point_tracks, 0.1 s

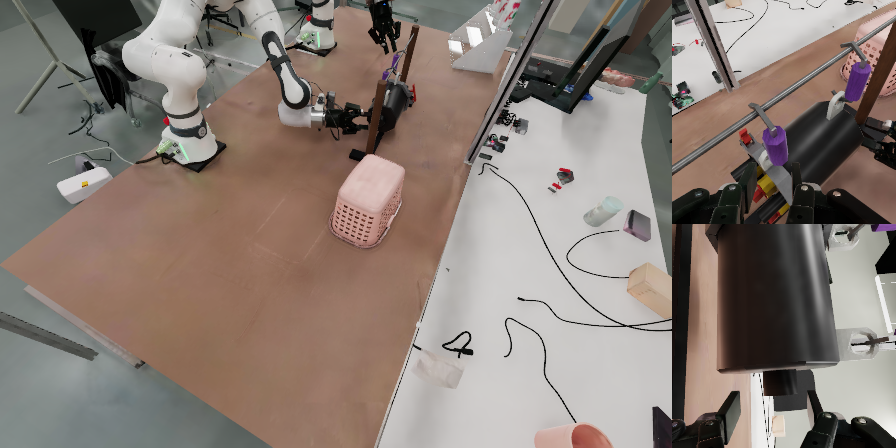R 126 -413 1230, 100 7 3, 6 -53 -85, 60. L 214 -685 1203, 32 92 21, -89 37 -26, 32. Camera 871, 6 -58 -81
0: (337.6, 118.7, 1.227)
1: (366.0, 128.9, 1.264)
2: (368.9, 112.6, 1.196)
10: (381.7, 16.9, 1.178)
11: (384.7, 50.9, 1.196)
12: (396.0, 48.1, 1.210)

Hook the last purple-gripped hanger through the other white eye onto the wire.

0: (335.0, 118.4, 1.226)
1: (363.6, 128.5, 1.263)
2: (366.2, 112.2, 1.194)
10: (381.7, 16.9, 1.178)
11: (384.8, 50.9, 1.196)
12: (396.0, 48.1, 1.210)
